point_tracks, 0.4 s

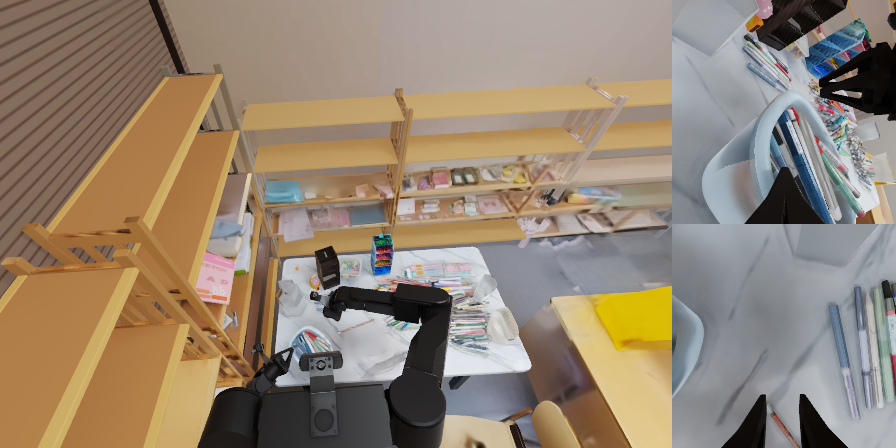R -34 359 1205, -36 56 74, 25 -71 66, 20. L -167 467 1105, 53 -39 76, 57 -50 -65, 0. Camera 1252, -3 -67 -74
0: (338.5, 302.4, 1.115)
1: (326.1, 317.9, 1.191)
2: (328.8, 308.9, 1.218)
10: (267.9, 375.4, 1.015)
11: (292.0, 349.9, 1.099)
12: (289.4, 351.1, 1.112)

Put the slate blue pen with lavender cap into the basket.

0: (341.7, 290.2, 1.183)
1: (329.6, 306.7, 1.255)
2: (331.0, 297.8, 1.282)
